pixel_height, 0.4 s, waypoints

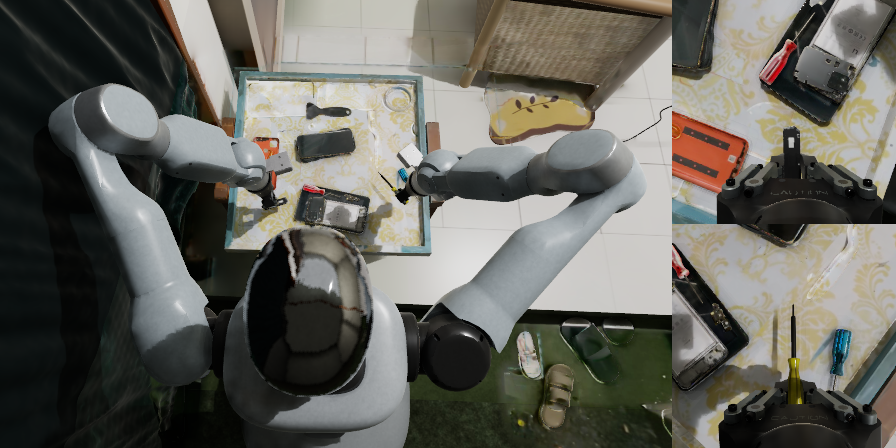R 184 1225 468, -15 97 19, 79 0 62, 14. L -160 1221 445, 11 99 5, 33 1 -95, 18. Camera 1278, 1 95 30, 100 -1 0

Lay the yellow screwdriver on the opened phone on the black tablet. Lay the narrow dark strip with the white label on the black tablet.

R401195058499500500486 L298207065500523499482
